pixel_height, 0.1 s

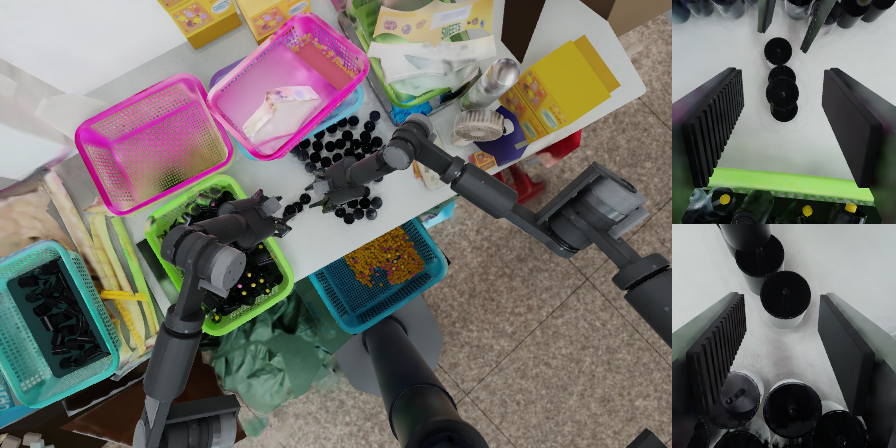R -65 916 105, -52 84 -13, -24 0 97, 39. L -124 810 65, 29 93 23, 61 0 -79, 42. Camera 975, 0 100 4, 100 0 0

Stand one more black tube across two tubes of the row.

R315194063500503500501 L283209165500500500502
